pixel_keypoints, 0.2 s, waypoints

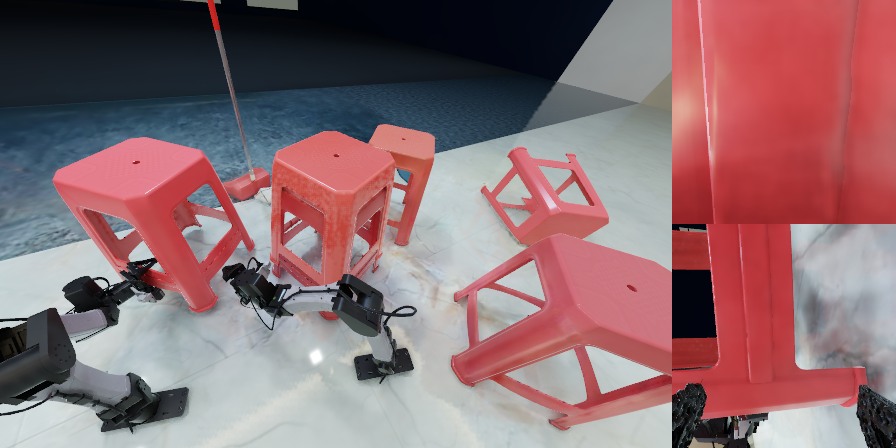R -356 186 752, -80 -19 57, 22 79 58, 94. L -622 157 771, 46 -52 72, -12 77 63, 86. Camera 879, 8 -69 -72

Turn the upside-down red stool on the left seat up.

R418599500390566504404594496 L287608478331575457325561477
